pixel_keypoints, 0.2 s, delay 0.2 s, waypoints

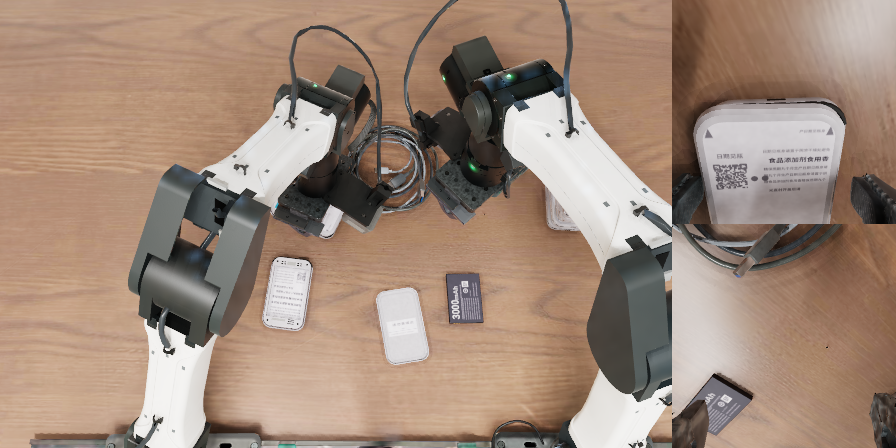R 179 -41 839, 2 34 94, 75 -63 21, 77. L -31 -24 922, -4 41 91, -42 82 -39, 67. Camera 890, -2 -33 -95

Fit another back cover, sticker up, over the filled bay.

R652394501607490500660420501 L479415495467509498491441495
